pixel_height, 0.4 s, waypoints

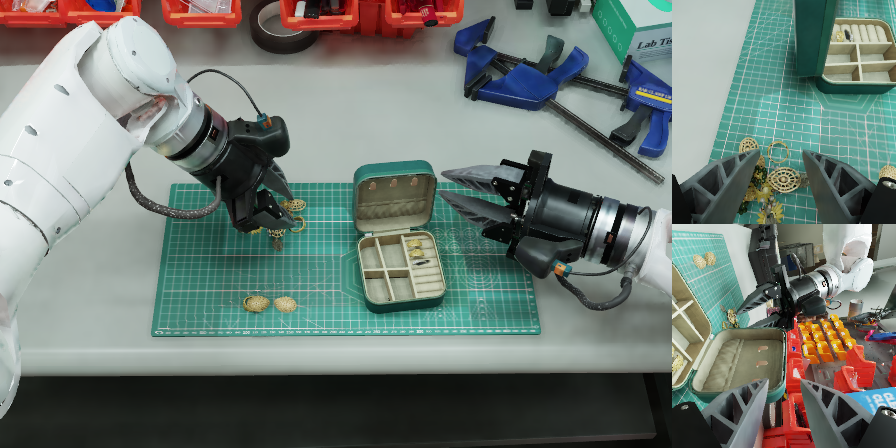R 132 725 564, -91 7 41, 0 -98 18, 25. L -59 805 584, 53 84 5, 11 -1 -99, 34. Camera 850, 0 82 57, 100 0 0

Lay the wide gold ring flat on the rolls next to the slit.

R453182126500500500499 L284209045500500500501
